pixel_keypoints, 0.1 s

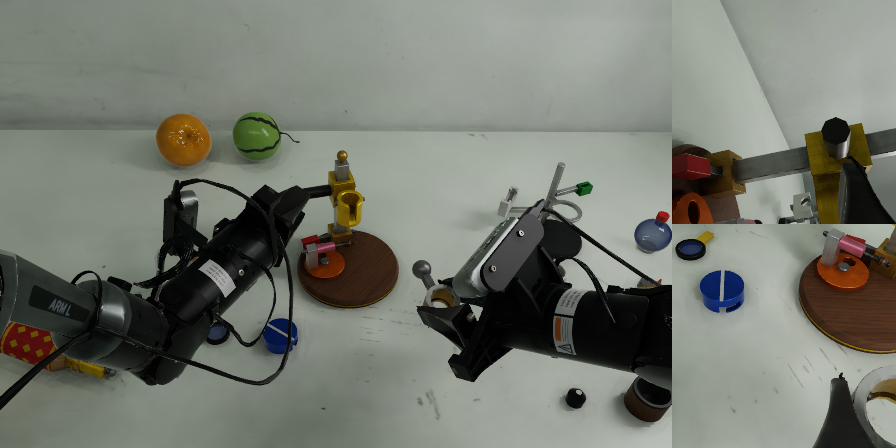R 105 78 561, -63 -1 78, 63 -60 50, 34. L -47 -20 628, 51 -54 66, 26 -64 -73, 25. Camera 527, 1 -74 -67

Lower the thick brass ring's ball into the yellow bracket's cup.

R687587521576566532588547500 L386574509464464507453494503
